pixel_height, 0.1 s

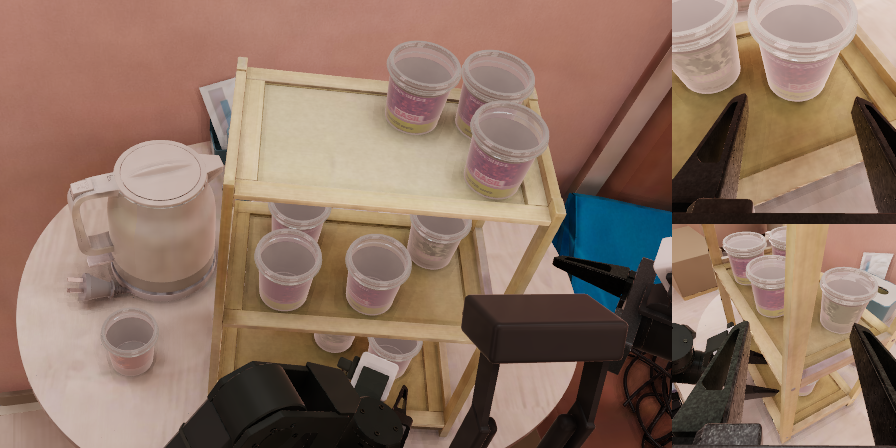R 300 625 491, -87 13 47, 48 -1 88, 62. L 166 887 524, 34 35 87, 93 0 -36, 65. Camera 954, 10 75 66, 99 -13 0

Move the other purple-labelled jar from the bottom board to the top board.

R556287329500500500499 L377379066501497500501
